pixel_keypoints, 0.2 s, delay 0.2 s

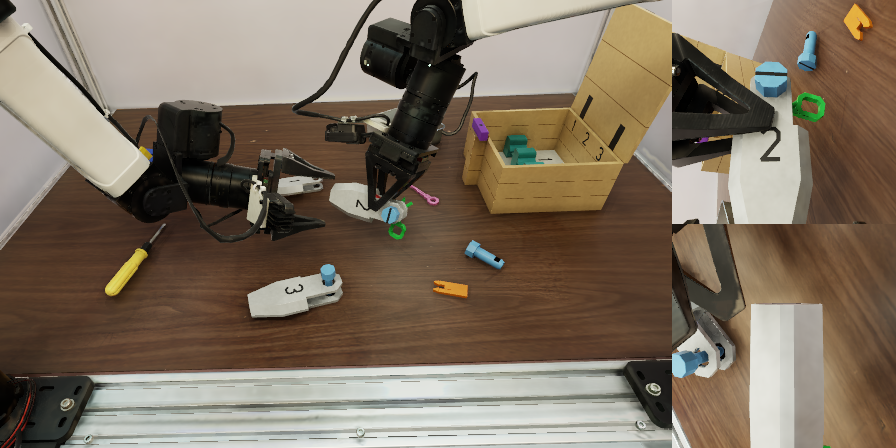R 62 -33 580, -35 85 40, 45 -21 86, 23. L -22 -34 585, 97 13 19, -19 93 32, 63. Camera 454, -3 -75 -66

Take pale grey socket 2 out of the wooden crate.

R583339501543465519548461484 L429446518511497516520419518
